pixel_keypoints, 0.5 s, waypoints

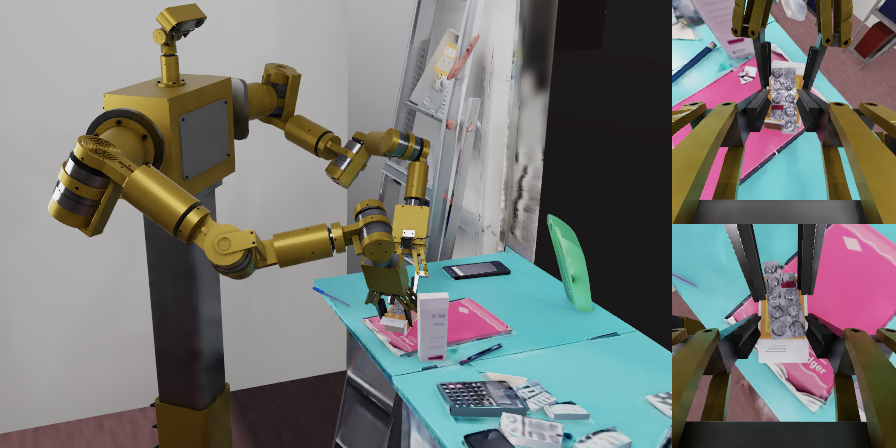R 140 215 1829, 20 63 75, 93 12 -35, 51. L 152 175 1847, -15 95 -29, -97 -8 23, 35. Camera 860, 0 -94 -34

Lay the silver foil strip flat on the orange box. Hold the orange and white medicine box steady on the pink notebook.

R553596500547637499575644501 L572539500552611501579616500
